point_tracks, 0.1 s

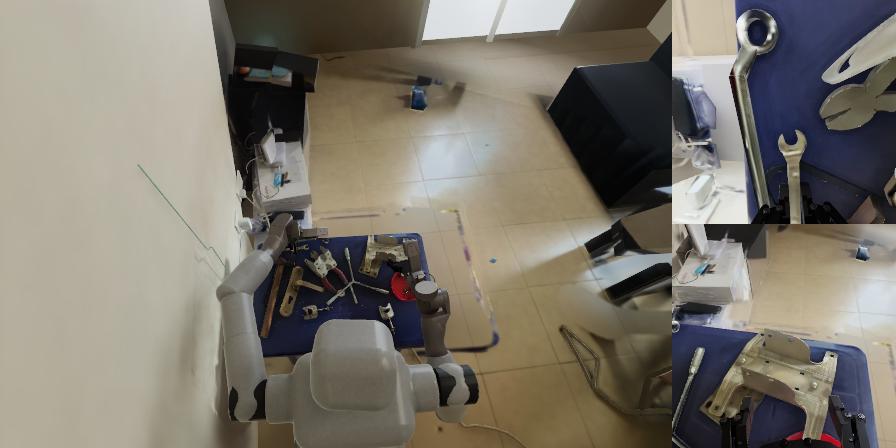R 237 126 1317, -17 -38 91, 97 -20 10, 70. L -174 102 1491, 0 36 93, 14 93 -35, 10. Camera 1348, -2 -51 -86
0: (411.8, 274.4, 1.208)
1: (388.3, 260.5, 1.312)
2: (411.5, 255.4, 1.321)
10: (291.3, 239.2, 1.379)
11: (294.9, 251.7, 1.485)
12: (294.2, 244.9, 1.496)

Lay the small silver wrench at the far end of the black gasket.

10: (291.3, 239.4, 1.379)
11: (295.0, 253.0, 1.484)
12: (294.1, 243.4, 1.498)
